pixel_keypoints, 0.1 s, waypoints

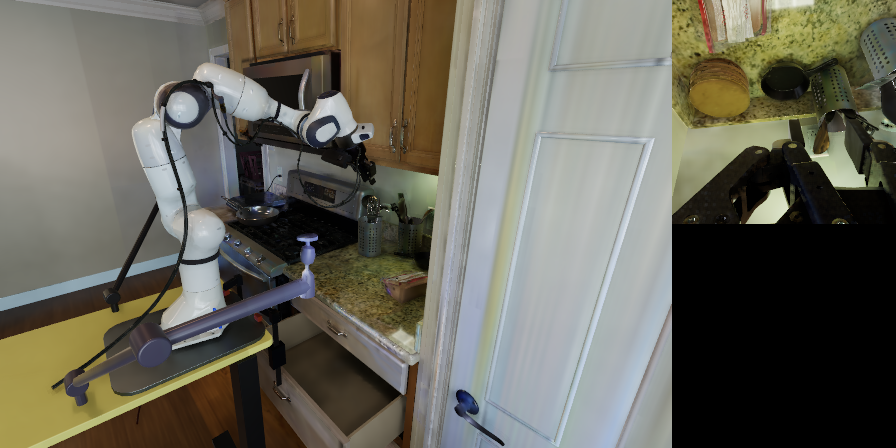R 120 -161 1231, 42 68 60, -55 -33 77, 37. Camera 725, 0 -94 -34

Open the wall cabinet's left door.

R520365501541400510533398502
